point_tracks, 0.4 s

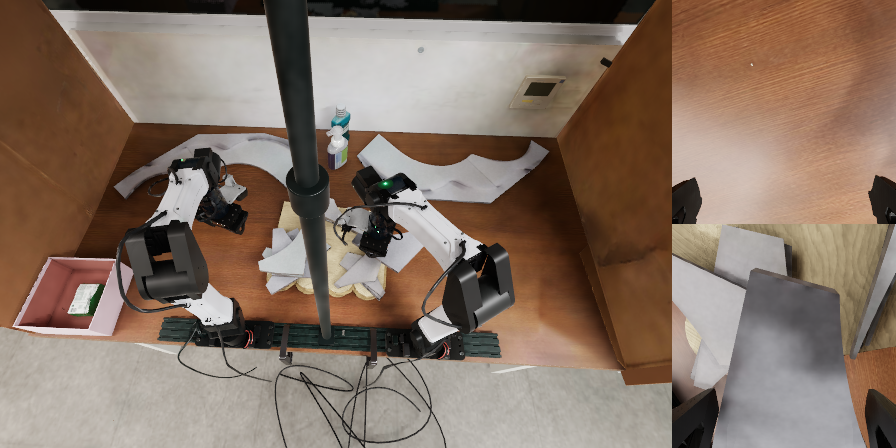R 103 52 855, 1 50 87, 34 -82 47, 69. L -302 5 907, 1 48 88, 93 31 -18, 83. Camera 916, -1 -48 -87
0: (380.1, 220.6, 0.751)
1: (370.3, 258.4, 0.834)
2: (379.8, 229.8, 0.875)
10: (213.4, 202.8, 0.802)
11: (244.3, 231.8, 0.897)
12: (212.1, 220.2, 0.916)

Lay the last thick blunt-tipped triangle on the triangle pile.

0: (316.2, 227.0, 0.723)
1: (319.6, 257.7, 0.818)
2: (316.5, 240.6, 0.840)
10: (213.0, 202.8, 0.801)
11: (243.8, 232.2, 0.896)
12: (211.7, 220.1, 0.916)
